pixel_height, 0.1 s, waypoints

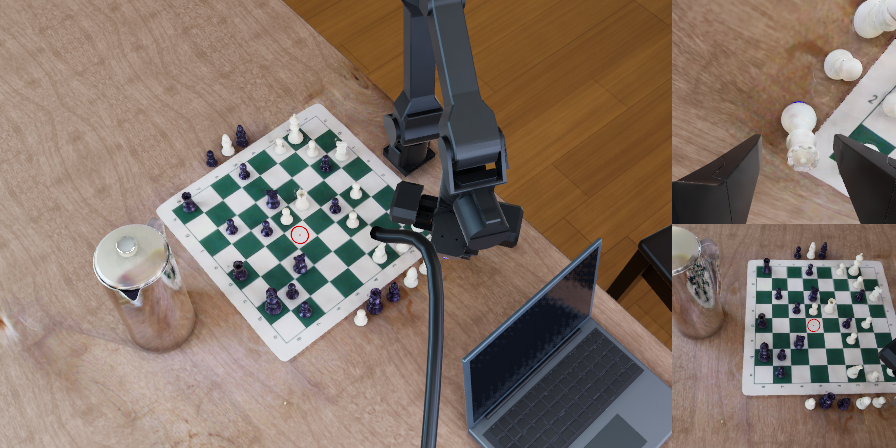R 179 1057 603, 4 100 1, -96 3 27, 43. Camera 1099, 0 86 51, 100 0 0

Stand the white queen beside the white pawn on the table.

R457219098501500500501
